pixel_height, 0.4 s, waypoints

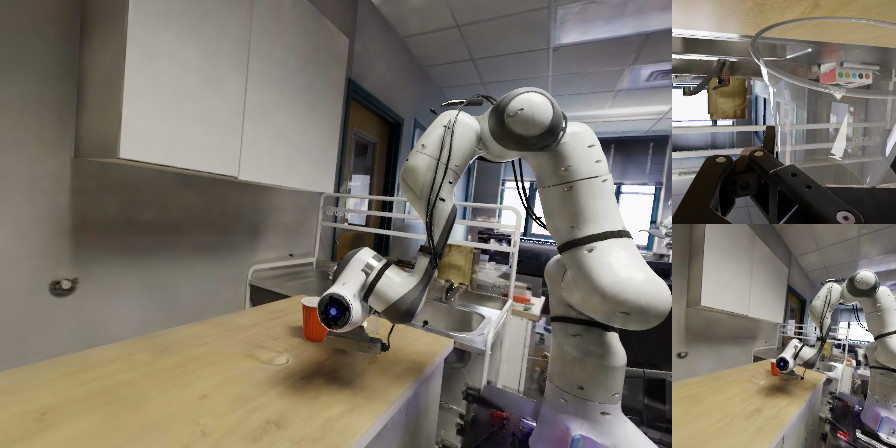R 111 267 922, 28 21 94, -96 0 29, 79. Camera 389, 0 5 100, 100 -9 0

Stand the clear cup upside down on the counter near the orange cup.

R364317087500500500500
